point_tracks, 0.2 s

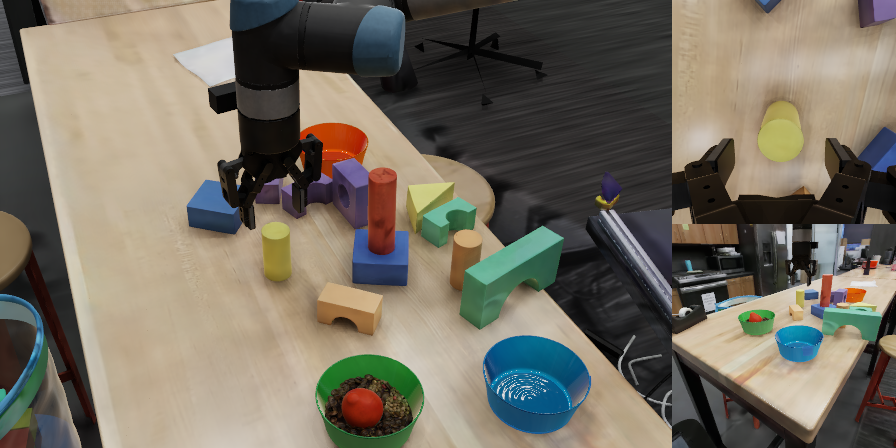R -82 -18 1058, 0 80 60, 86 -31 41, 64. Camera 729, 0 -80 -60
0: (269.9, 130.8, 0.987)
1: (245.4, 219.8, 1.041)
2: (301.9, 200.9, 1.076)

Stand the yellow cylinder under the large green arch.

0: (270.5, 139.1, 0.994)
1: (246.1, 227.2, 1.048)
2: (302.4, 208.0, 1.083)
